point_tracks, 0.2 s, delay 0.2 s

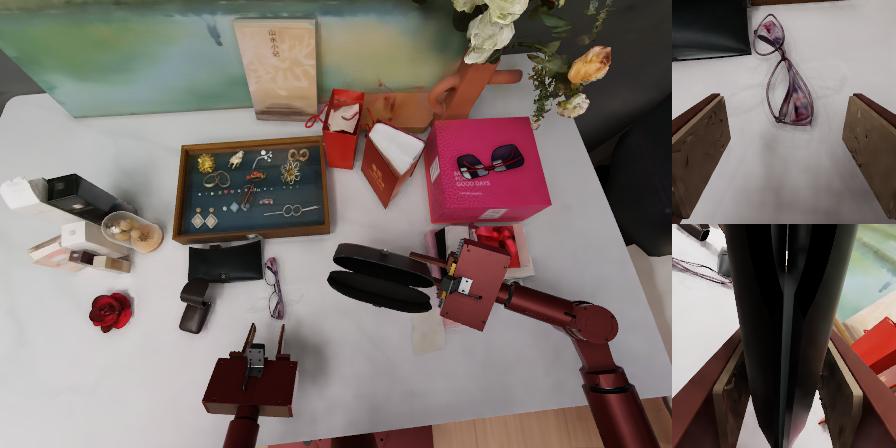R 147 76 554, -90 -28 32, 20 -94 -27, 24. L -136 216 589, 3 -59 81, 100 4 -2, 52. Camera 683, 0 -33 -95
0: (482.6, 286.9, 0.515)
1: (411.2, 275.0, 0.560)
2: (417.6, 253.5, 0.548)
10: (251.8, 396.5, 0.492)
11: (285.7, 333.3, 0.588)
12: (249.7, 331.8, 0.589)

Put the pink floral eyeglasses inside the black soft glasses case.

0: (482.5, 286.9, 0.515)
1: (411.9, 272.6, 0.558)
2: (416.7, 256.2, 0.549)
10: (254.8, 393.0, 0.496)
11: (287.0, 330.4, 0.593)
12: (251.1, 329.6, 0.593)
